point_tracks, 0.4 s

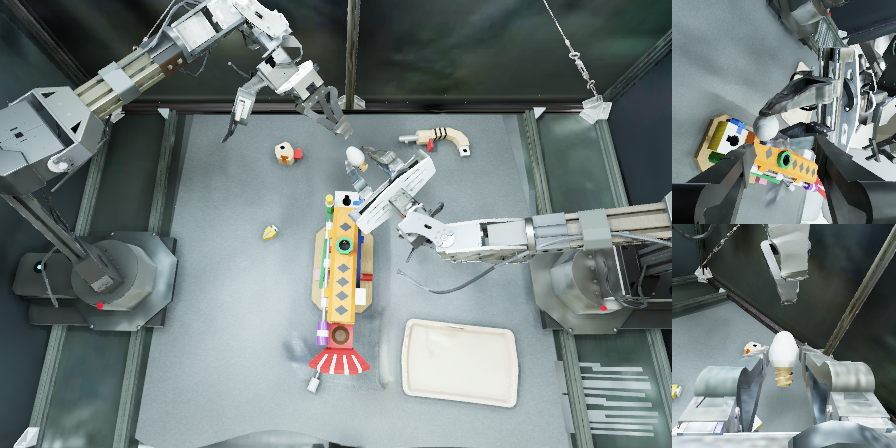R 36 -109 656, -53 -61 58, 75 -66 -1, 25. L 7 -150 617, 59 69 42, 24 35 -91, 42. Camera 828, 0 -32 -95
0: (402.6, 200.1, 0.586)
1: (347.3, 167.7, 0.657)
2: (367.5, 149.7, 0.656)
10: (291.3, 63.1, 0.566)
11: (345.2, 131.3, 0.589)
12: (335.5, 126.2, 0.645)

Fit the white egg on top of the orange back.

0: (402.7, 200.0, 0.586)
1: (352.9, 162.7, 0.656)
2: (361.8, 154.7, 0.656)
10: (291.1, 69.7, 0.584)
11: (344.3, 135.2, 0.603)
12: (333.5, 131.8, 0.661)
